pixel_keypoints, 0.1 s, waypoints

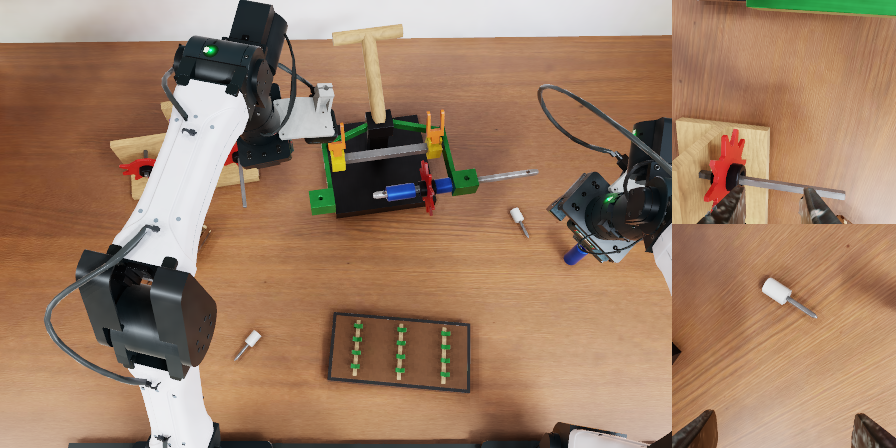R 324 -7 779, -11 2 99, 71 70 7, 50. L -88 -110 794, 10 18 98, 18 96 -19, 20. Camera 881, -2 -37 -93

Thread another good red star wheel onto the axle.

R799482513732477517774518506 L385322539412385534408350532
